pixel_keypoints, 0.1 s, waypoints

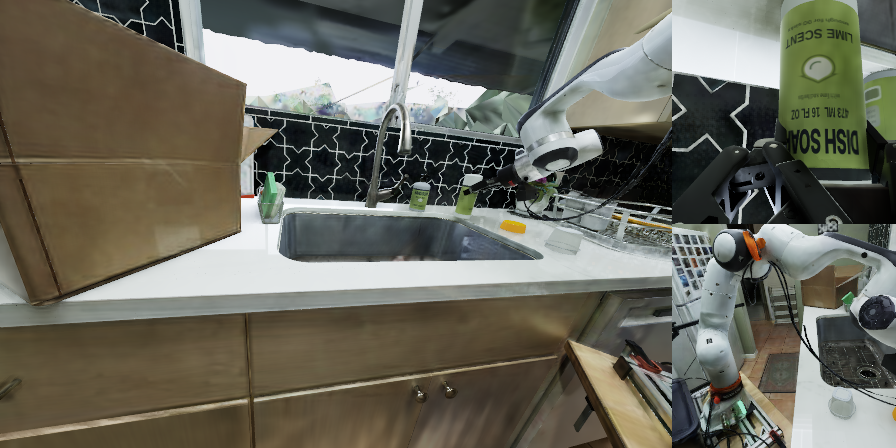R 545 -129 853, -50 29 82, -83 11 -55, 54. Camera 460, 10 -94 -33

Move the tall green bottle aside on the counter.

R670425490637446478633446504
